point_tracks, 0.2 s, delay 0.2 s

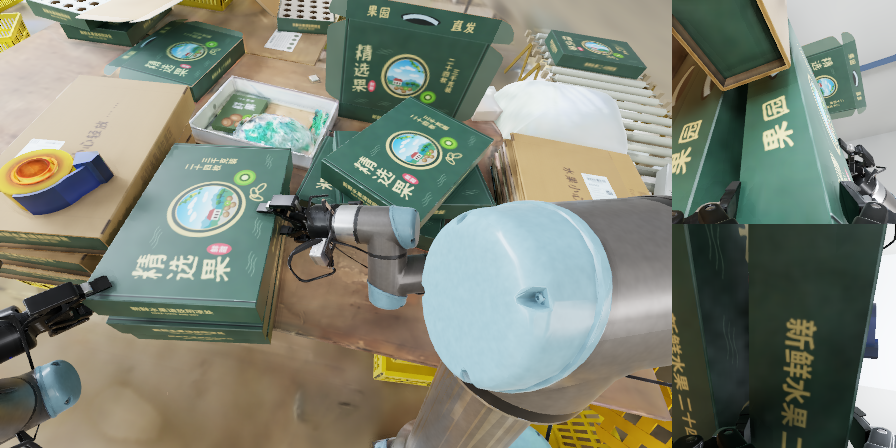R -149 -11 687, -91 -6 40, -29 -58 -76, 75. L -413 121 567, 67 -35 65, 46 -50 -74, 80. Camera 767, 8 -58 -81
0: (316.9, 222.2, 0.639)
1: (278.1, 231.4, 0.723)
2: (258.4, 205.7, 0.651)
10: (22.9, 327.3, 0.489)
11: (107.9, 280.0, 0.530)
12: (112.2, 298.8, 0.604)

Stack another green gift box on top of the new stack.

0: (314.0, 224.7, 0.643)
1: (271.7, 229.3, 0.712)
2: (259.6, 213.9, 0.667)
10: (23.3, 330.2, 0.493)
11: (108.6, 287.4, 0.549)
12: (111.3, 297.8, 0.592)
